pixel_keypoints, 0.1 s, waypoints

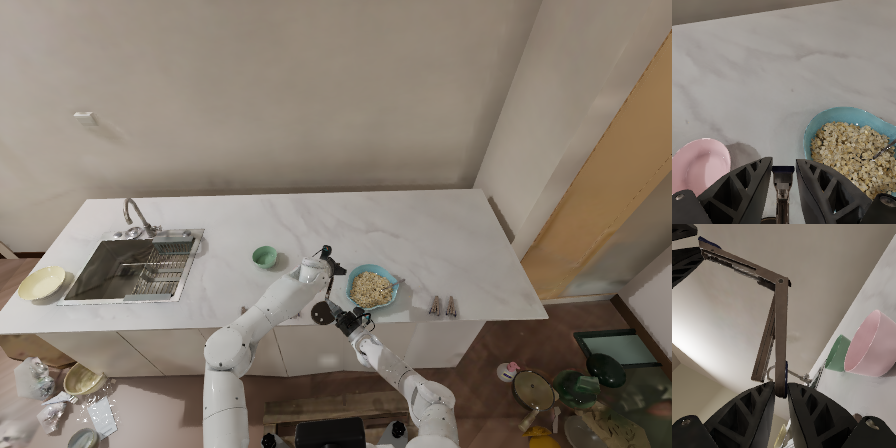R -32 301 1270, -66 -67 34, 16 32 94, 7. L -16 156 1230, 23 -1 97, 95 20 -22, 16. Camera 1250, -2 -69 -72

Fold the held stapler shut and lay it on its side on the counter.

R512649500492613504493613496 L485580485496572488491569485
